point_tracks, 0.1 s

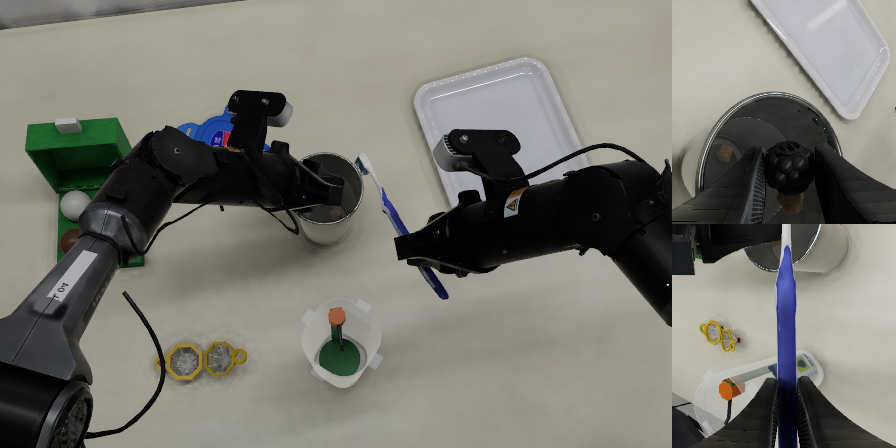R 85 25 724, -55 19 81, 82 -7 57, 9. L -16 -45 835, 65 2 76, 74 21 -64, 26. Camera 914, 0 -31 -95
0: (515.3, 225.9, 0.627)
1: (411.6, 250.9, 0.715)
2: (434.1, 248.2, 0.732)
10: (242.5, 176.7, 0.744)
11: (337.4, 187.8, 0.820)
12: (307.5, 180.6, 0.850)

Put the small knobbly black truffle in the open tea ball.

0: (522.7, 234.4, 0.612)
1: (434.9, 254.1, 0.715)
2: (452.6, 244.0, 0.725)
10: (238.2, 183.2, 0.744)
11: (333.1, 182.5, 0.820)
12: (307.5, 186.4, 0.846)
